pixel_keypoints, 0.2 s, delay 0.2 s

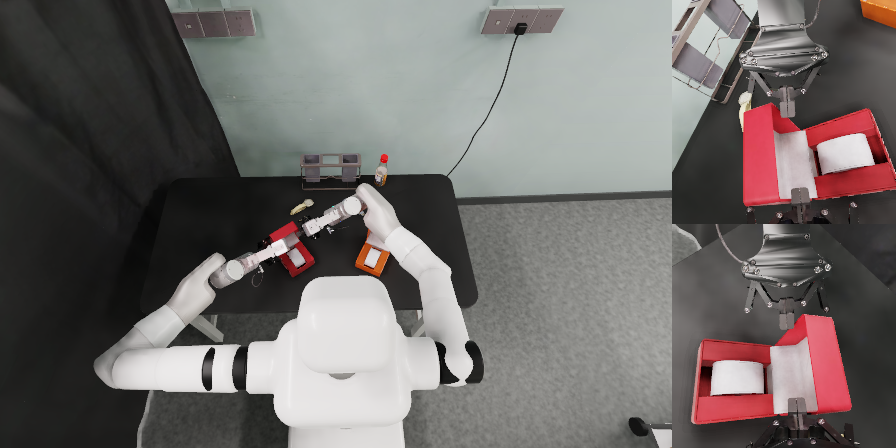R -128 34 1257, -77 40 49, -47 -88 -3, 0. L -209 84 1232, 42 -23 88, 46 89 1, 0. Camera 1227, 1 -50 -87

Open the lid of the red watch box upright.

R490493501466517501463509501 L418550501441538501438530501
